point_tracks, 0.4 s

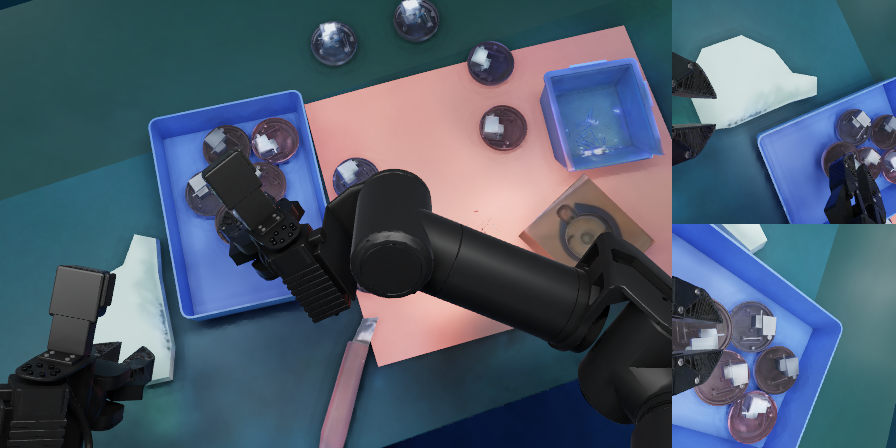R -112 -17 1016, -38 -23 90, 77 -62 16, 25. L -230 147 897, 6 -8 100, 98 18 -5, 25. Camera 1046, 0 -26 -97
0: (276.4, 233.6, 0.909)
1: (232.0, 221.5, 1.013)
2: (260.3, 199.2, 1.020)
10: (87.0, 387.3, 0.778)
11: (147.1, 361.1, 0.896)
12: (107.3, 353.4, 0.899)

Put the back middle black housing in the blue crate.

0: (277.7, 240.6, 0.927)
1: (229.3, 232.1, 1.029)
2: (266.2, 202.7, 1.039)
10: (87.1, 387.3, 0.778)
11: (147.5, 361.2, 0.896)
12: (107.1, 353.4, 0.899)
